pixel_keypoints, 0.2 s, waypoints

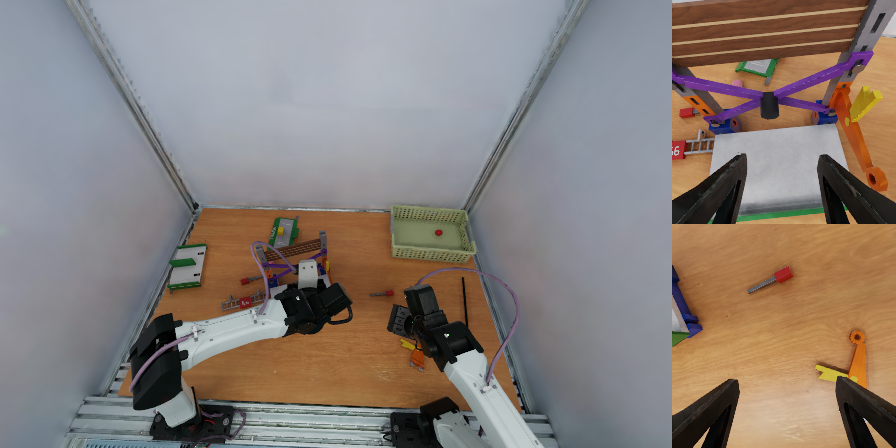R 184 259 753, -8 17 98, 95 31 2, 65. L -88 170 791, -18 -24 95, 98 -10 16, 49. Camera 895, 0 -63 -77

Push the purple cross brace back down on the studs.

R593690509566680510599706477 L472614569474577554455584551
